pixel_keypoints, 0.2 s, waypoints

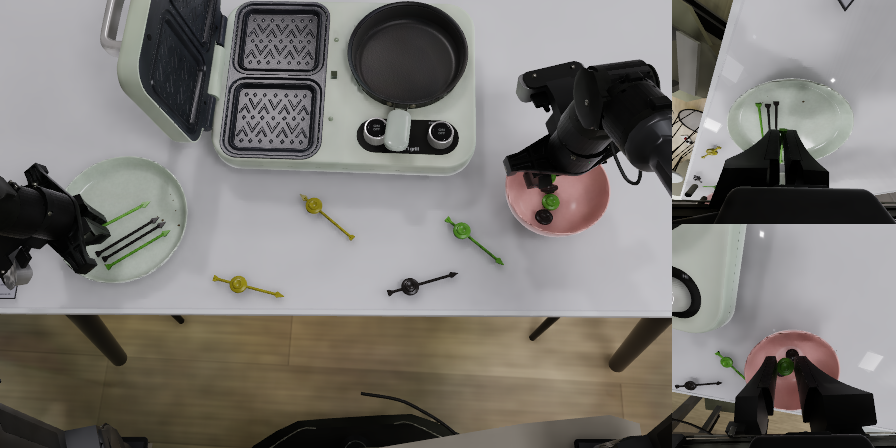R 268 -65 853, 1 26 97, 97 -25 5, 20. L -308 6 869, 30 15 94, -53 -79 30, 2. Camera 857, -4 -34 -94

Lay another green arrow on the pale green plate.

R739382520698439517719431516 L202493527264507523270524524
